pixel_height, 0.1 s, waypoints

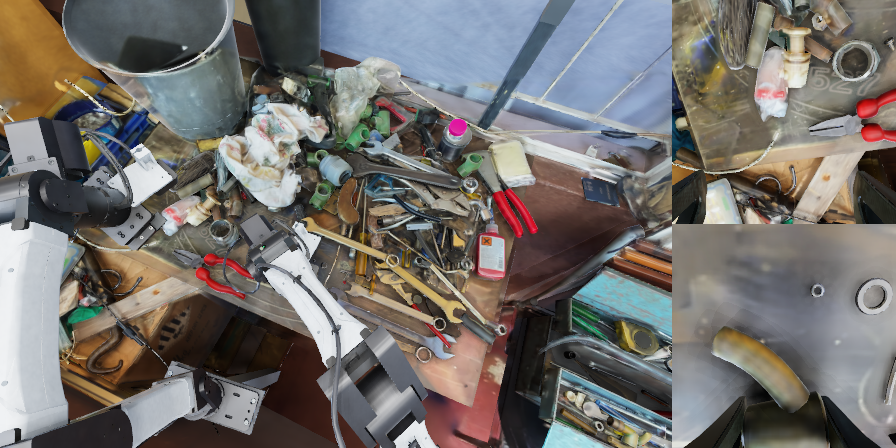R -92 733 156, 4 100 6, 94 -2 -34, 39. L -346 514 234, -10 92 39, 72 34 -60, 78. Camera 753, -1 93 37, 100 1 0

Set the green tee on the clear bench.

R301275093502500502461 L167205227499500500495
